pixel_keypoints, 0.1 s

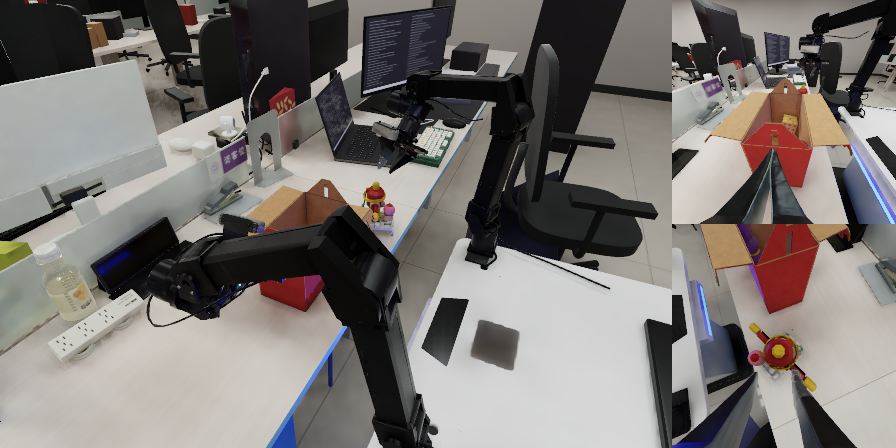R 138 -154 1059, -48 87 11, -66 -45 60, 37. L -140 44 749, 35 -41 84, 93 22 -29, 0. Camera 688, 0 -81 -59

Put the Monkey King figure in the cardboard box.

R572357500559422497542409502 L392584500433536500423532500
